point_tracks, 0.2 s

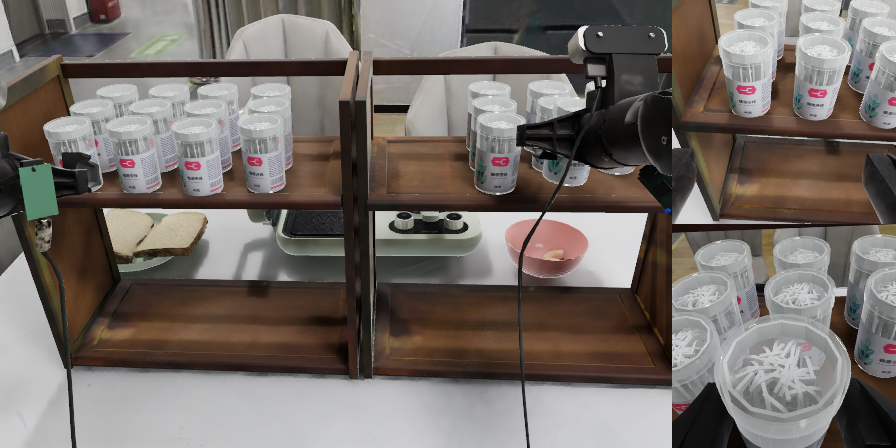R 249 -88 654, -3 -8 100, 100 2 3, 49. L -284 -45 595, 5 -15 99, 100 -1 -6, 83. Camera 604, -3 -86 -50
0: (632.0, 131.9, 0.535)
1: (541.7, 138.9, 0.653)
2: (607.5, 140.6, 0.655)
10: (-46.5, 188.2, 0.477)
11: (89.3, 175.6, 0.593)
12: (-15.8, 177.7, 0.598)

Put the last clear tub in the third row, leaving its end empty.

0: (619.9, 131.7, 0.566)
1: (543.4, 138.9, 0.686)
2: (597.5, 137.1, 0.686)
10: (-46.5, 187.9, 0.477)
11: (89.9, 175.3, 0.593)
12: (-16.3, 177.4, 0.598)
